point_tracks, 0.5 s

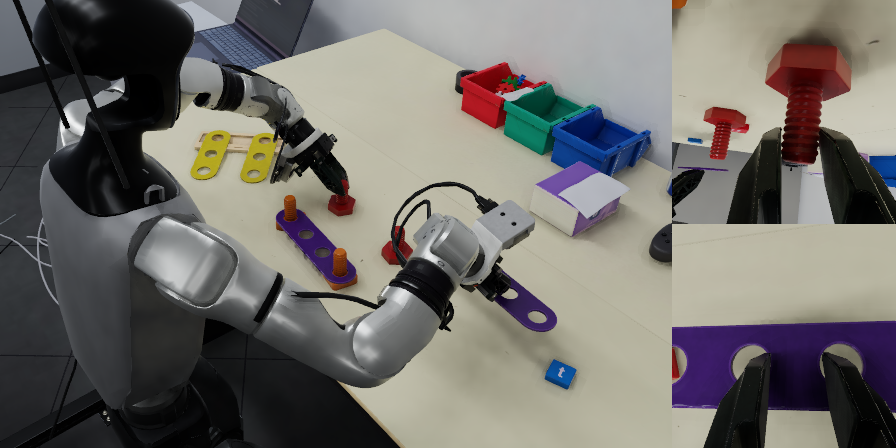R 217 75 904, 54 31 78, 53 59 -61, 30. L 10 -64 1128, 62 75 23, 33 -51 79, 21. Camera 708, 0 -78 -63
0: (460.5, 254.6, 0.811)
1: (483.5, 267.4, 0.920)
2: (508.1, 290.9, 0.889)
10: (297.4, 131.2, 1.100)
11: (345.9, 181.0, 1.144)
12: (338.1, 192.3, 1.111)

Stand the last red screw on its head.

0: (460.6, 254.7, 0.811)
1: (490.8, 274.4, 0.910)
2: (500.6, 283.9, 0.898)
10: (298.8, 129.0, 1.114)
11: (347.1, 179.4, 1.146)
12: (343.8, 184.5, 1.130)
